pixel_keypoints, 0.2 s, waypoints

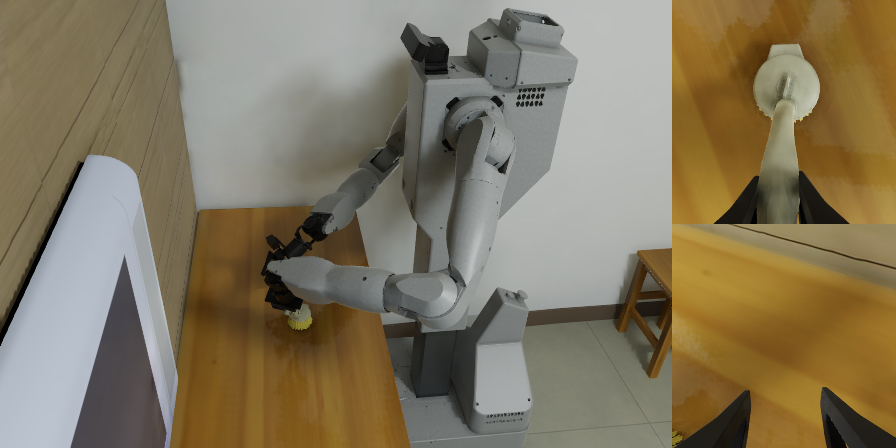R -208 162 1950, -71 71 -6, -53 -47 70, 43. L -131 239 1815, 7 52 85, 96 20 -20, 22. Camera 1343, 0 -83 -56

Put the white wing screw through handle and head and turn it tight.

R459536499438587497427569501 L449597499457626500451624498
